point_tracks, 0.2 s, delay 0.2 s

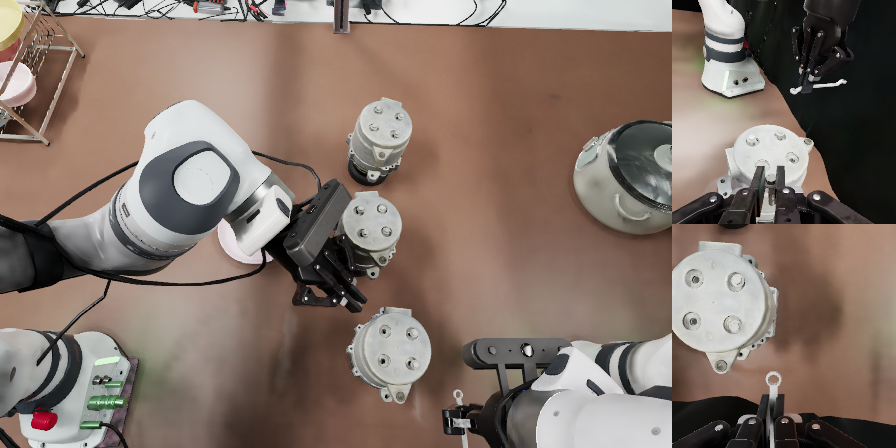R 182 270 528, -15 35 92, 99 5 14, 7. L 28 115 554, 64 70 32, -45 68 -58, 13. Camera 838, 2 -37 -93
0: (514.0, 425.8, 0.418)
1: (454.9, 413.6, 0.526)
2: (473.0, 413.2, 0.530)
10: (300.7, 246.7, 0.515)
11: (349.9, 310.1, 0.544)
12: (359.2, 292.4, 0.564)

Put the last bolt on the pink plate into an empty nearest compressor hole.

0: (514.1, 425.7, 0.418)
1: (457.4, 413.5, 0.527)
2: (470.6, 413.2, 0.530)
10: (322.9, 306.0, 0.527)
11: (381.6, 359.5, 0.545)
12: (387.9, 347.2, 0.554)
